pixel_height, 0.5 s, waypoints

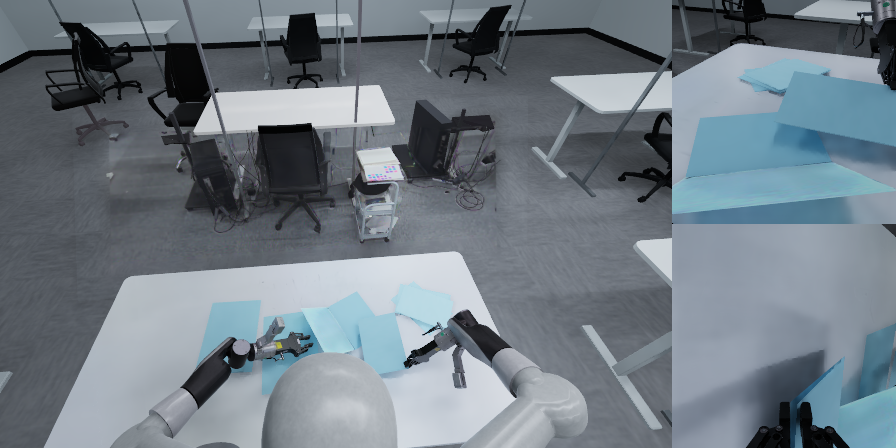R 234 1114 405, -71 66 -25, -65 -75 -13, 8. L -126 1124 493, 84 42 35, 40 -5 -91, 25. Camera 1183, -1 71 70, 100 2 0

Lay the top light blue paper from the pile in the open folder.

R408367059500491500492 L308342059500500500499
